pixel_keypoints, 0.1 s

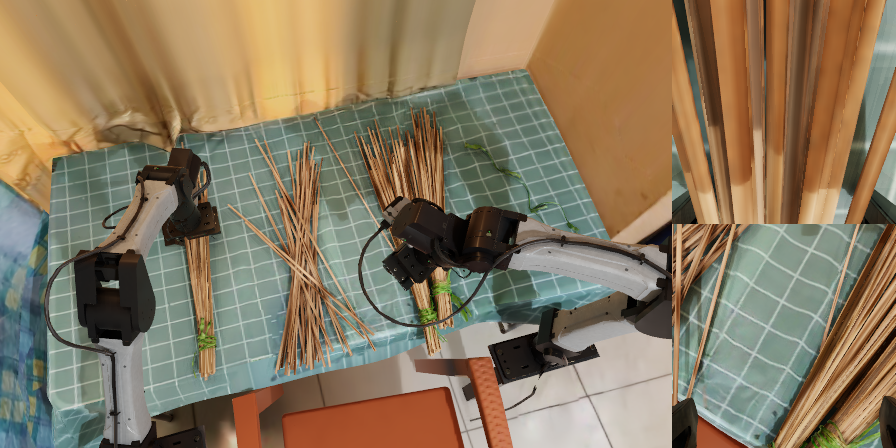R 127 51 925, -33 8 94, 71 -64 30, 88. L -308 30 1123, 0 43 90, 97 -23 11, 71. Camera 1037, 0 -44 -90

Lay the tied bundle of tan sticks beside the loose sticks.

R603544510552583509591523511 L342473465379504469335520468
